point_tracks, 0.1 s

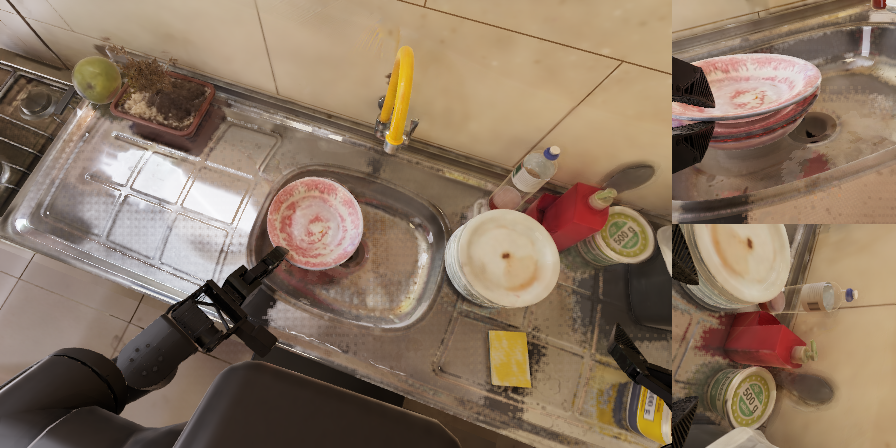R 504 152 608, -3 -60 80, 100 -5 -1, 95. L -120 66 825, 50 -45 74, -47 58 67, 13. Camera 822, 0 -31 -95
0: (695.3, 382.6, 0.512)
1: (602.5, 316.2, 0.608)
2: (671.2, 312.9, 0.607)
10: (247.1, 282.8, 0.736)
11: (280.4, 256.8, 0.836)
12: (285.9, 249.0, 0.814)

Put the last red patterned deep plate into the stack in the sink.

10: (241.0, 290.0, 0.733)
11: (275.1, 263.6, 0.834)
12: (280.6, 255.8, 0.812)
